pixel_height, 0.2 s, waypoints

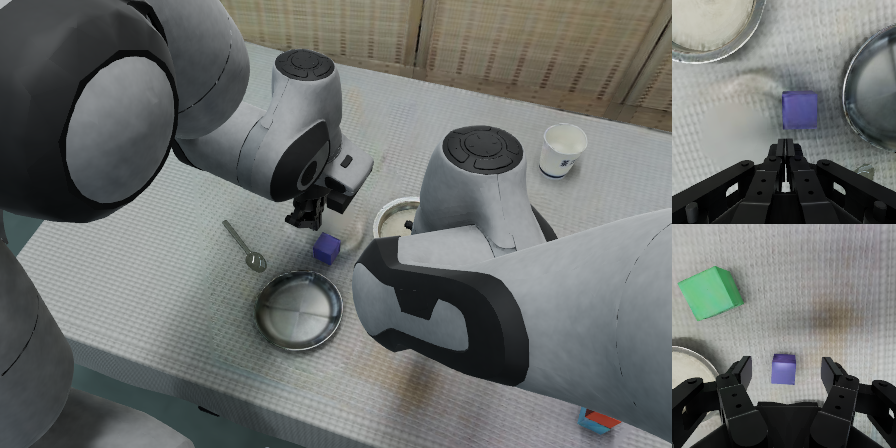R 132 683 316, 1 100 1, -44 1 -90, 62. L -32 748 497, 0 100 0, -49 1 -87, 1. Camera 812, 1 84 55, 100 -1 0

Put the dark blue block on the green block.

R410306094498502500501 L314220067500500500499
